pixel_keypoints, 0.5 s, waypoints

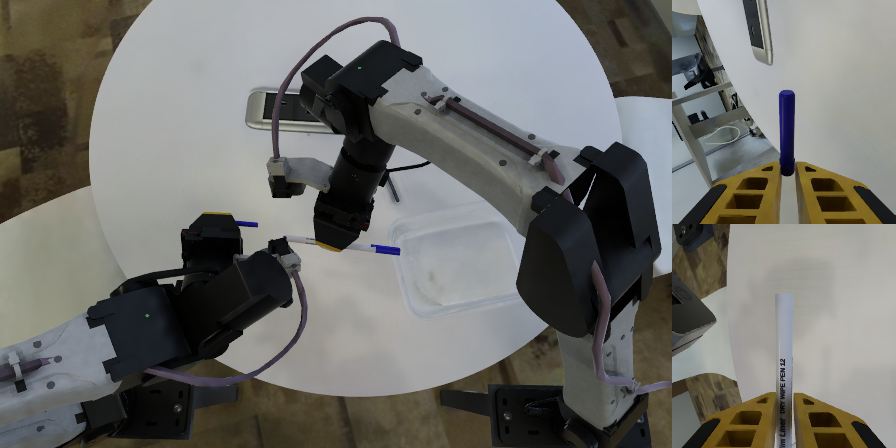R -10 20 625, -31 73 61, 16 -59 79, 8. L -151 3 617, -9 -60 79, -12 80 59, 6. Camera 710, 0 -31 -95

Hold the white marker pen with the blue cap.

R526412506497524520500510508 L373601507384515505384497512
